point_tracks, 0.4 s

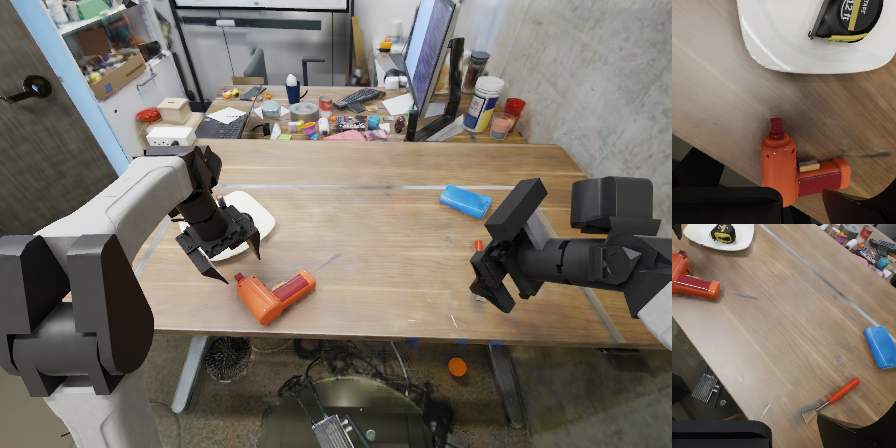R 253 83 521, -42 2 91, 69 -64 34, 74. L -188 86 629, 8 59 80, 73 -58 36, 74. Camera 623, 0 -69 -72
0: (568.6, 285.1, 0.412)
1: (474.0, 294.5, 0.505)
2: (503.8, 255.0, 0.537)
10: (218.4, 232.7, 0.533)
11: (260.6, 252.8, 0.646)
12: (221.1, 282.5, 0.612)

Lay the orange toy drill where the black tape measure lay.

0: (568.7, 285.1, 0.412)
1: (474.0, 294.5, 0.505)
2: (503.8, 255.0, 0.537)
10: (214.8, 226.6, 0.517)
11: (258.2, 245.0, 0.632)
12: (218.1, 275.4, 0.601)
